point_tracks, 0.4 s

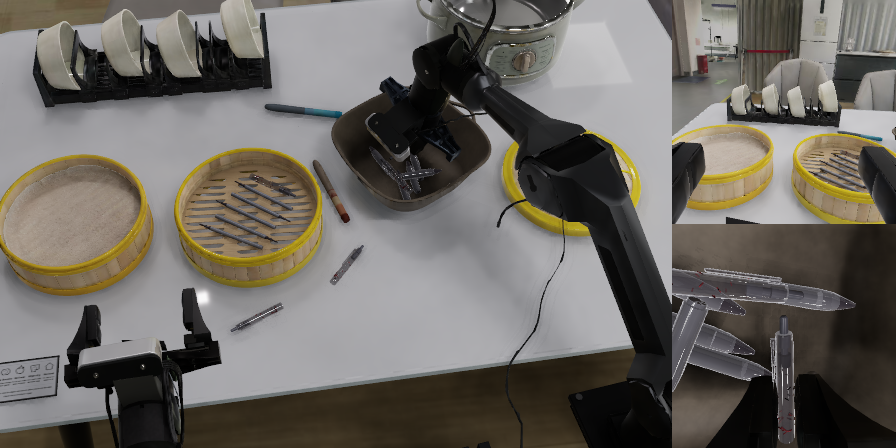R 120 -132 1264, -11 42 90, -66 -71 25, 8. L -216 96 879, -19 -80 57, 98 -15 11, 90. Camera 966, 1 -60 -80
0: (427.5, 98.7, 1.156)
1: (417.4, 147.1, 1.260)
2: (405.4, 135.1, 1.267)
10: (146.9, 411.2, 0.811)
11: (190.8, 301.9, 0.885)
12: (91.0, 318.3, 0.873)

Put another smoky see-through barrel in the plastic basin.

0: (428.1, 92.2, 1.148)
1: (414.5, 137.6, 1.255)
2: (406.1, 128.8, 1.260)
